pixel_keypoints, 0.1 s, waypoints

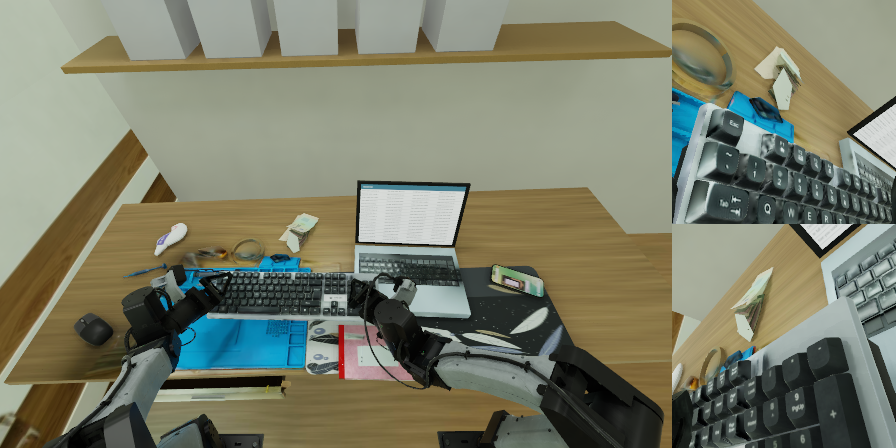R 82 170 749, -29 -41 86, 71 51 49, 98. L -298 153 753, 39 -44 81, 66 -48 -58, 98. Camera 806, -2 -66 -75

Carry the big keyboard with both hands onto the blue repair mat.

R541644474503574455531602476 L341642496394585469378601491
